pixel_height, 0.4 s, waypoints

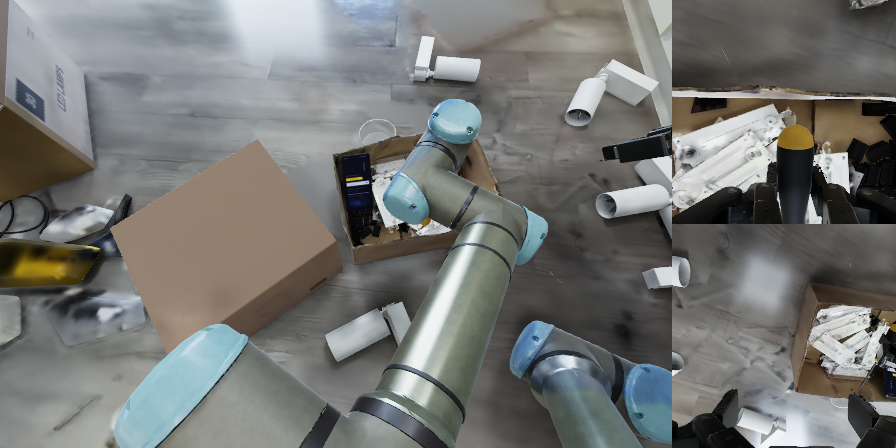R 427 452 309, -17 89 43, -95 -2 -32, 88. L 152 715 336, 0 100 1, -99 0 -16, 28. Camera 862, -7 92 39, 100 8 0

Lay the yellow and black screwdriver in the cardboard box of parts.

L419215107500500500472
